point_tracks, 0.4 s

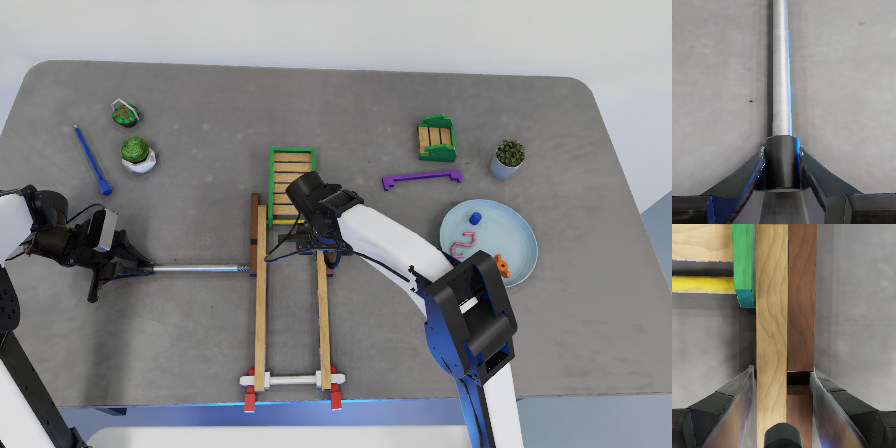R -24 43 918, -9 24 97, 100 -1 9, 32. L -354 80 869, 66 34 67, 4 88 -48, 20. Camera 842, 8 -48 -88
0: (328.0, 233.0, 0.802)
1: (310.2, 246.6, 0.916)
2: (337.1, 246.3, 0.920)
10: (75.5, 247.8, 0.789)
11: (141.1, 277.7, 0.860)
12: (144.4, 257.7, 0.879)

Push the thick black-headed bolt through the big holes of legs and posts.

0: (328.2, 233.0, 0.802)
1: (310.5, 246.5, 0.916)
2: (337.2, 246.3, 0.920)
10: (86.0, 247.6, 0.790)
11: (151.0, 272.9, 0.867)
12: (152.6, 262.9, 0.876)
